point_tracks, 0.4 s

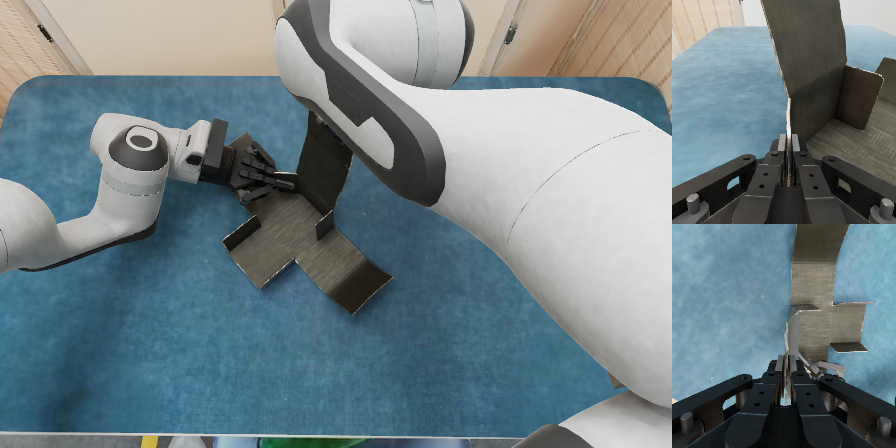R 11 -138 720, -15 43 89, -73 56 -40, 3. L -99 -80 924, 92 22 33, -9 92 -38, 3. Camera 870, -2 -38 -93
0: (359.2, 73.9, 0.614)
1: (349.2, 127.5, 0.725)
2: (338.0, 134.9, 0.716)
10: (221.8, 165.7, 0.884)
11: (283.6, 187.6, 0.920)
12: (285.1, 176.9, 0.928)

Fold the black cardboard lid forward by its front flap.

0: (312.7, 106.7, 0.588)
1: (316.3, 151.5, 0.702)
2: (305.7, 159.4, 0.696)
10: (221.8, 165.6, 0.884)
11: (283.7, 186.9, 0.920)
12: (285.0, 177.6, 0.928)
